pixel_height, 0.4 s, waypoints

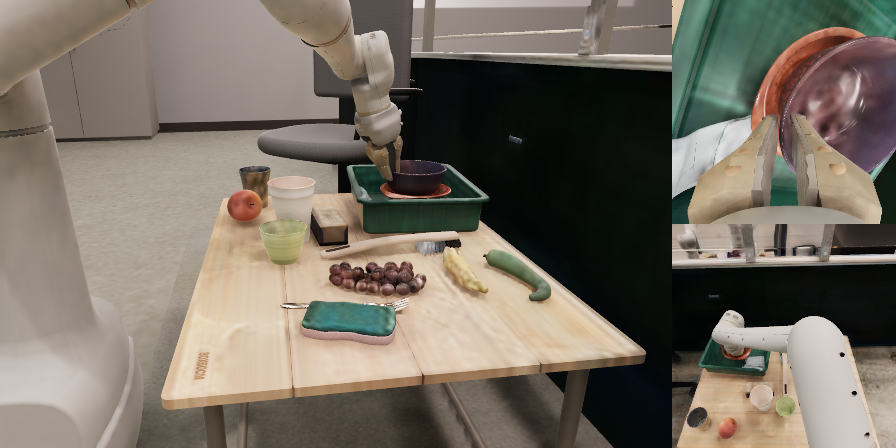R 125 268 1102, 29 94 17, 82 -33 46, 8. Camera 361, 0 33 94, 100 0 0

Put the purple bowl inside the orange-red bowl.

R390183073500500500492
